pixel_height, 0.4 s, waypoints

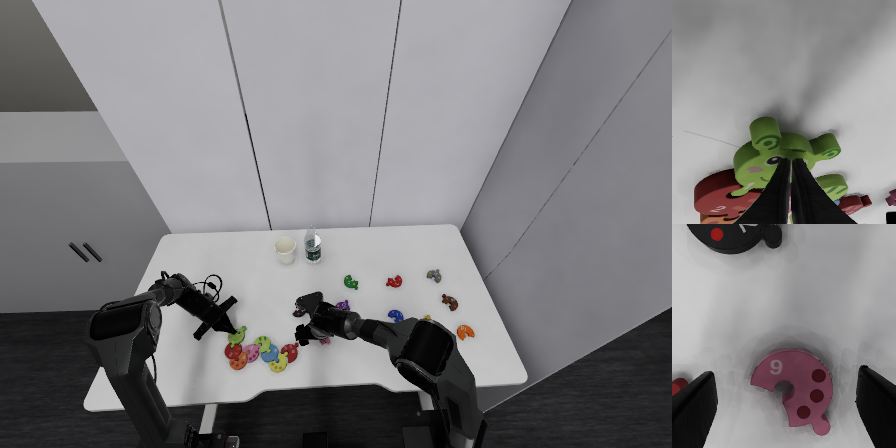R -43 844 362, -13 95 28, 94 2 35, 76. L -303 854 369, 52 84 -16, 65 -27 71, 0. Camera 880, 1 72 69, 100 -1 0

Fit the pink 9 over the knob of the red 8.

R323329046463456499501 L232331023500501501500
